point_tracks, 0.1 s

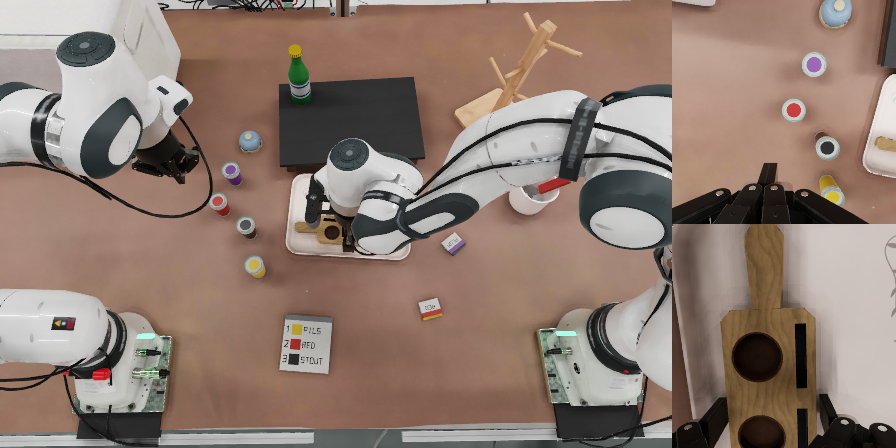R 36 19 1087, 4 37 93, 8 -93 36, 79. L -311 -94 869, 1 35 93, 99 -14 4, 1. Camera 1037, -2 -35 -94
0: (350.3, 212.6, 0.976)
1: (349.2, 250.3, 1.069)
2: (351.8, 213.3, 1.105)
10: (155.9, 145.3, 0.757)
11: (185.2, 176.1, 0.870)
12: (174.8, 177.5, 0.869)

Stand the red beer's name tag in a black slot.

0: (356.5, 217.5, 0.914)
1: (361.4, 254.6, 1.011)
2: (356.7, 214.9, 1.043)
10: (155.8, 145.2, 0.757)
11: (185.1, 176.0, 0.870)
12: (174.9, 177.4, 0.869)
